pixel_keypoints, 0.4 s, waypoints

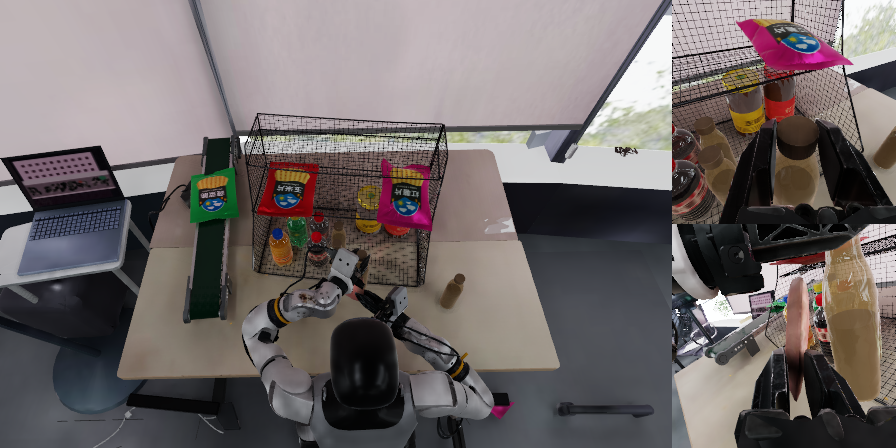R 62 175 1010, -77 -52 37, 61 -42 68, 10. L 66 75 999, 54 -58 61, 84 45 -31, 26. Camera 1129, -1 -55 -83

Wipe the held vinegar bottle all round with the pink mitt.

R566644505524605508529598501 L500594499530548502523543494
